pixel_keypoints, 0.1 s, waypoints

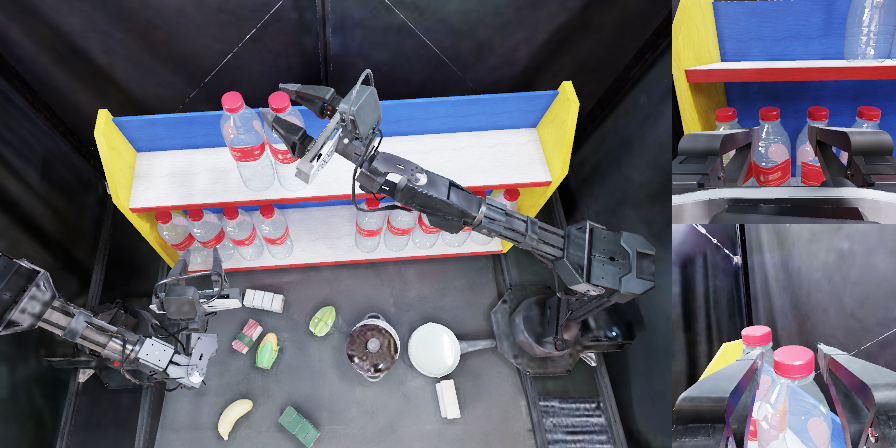R -84 -171 603, -83 -55 4, 53 -78 33, 39. L -253 55 802, -7 -91 41, 100 -6 3, 45. Camera 1038, -1 -41 -91

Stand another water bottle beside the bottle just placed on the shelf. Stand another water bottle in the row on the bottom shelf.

R512387498438324508447310487 L362639500385542501347545500
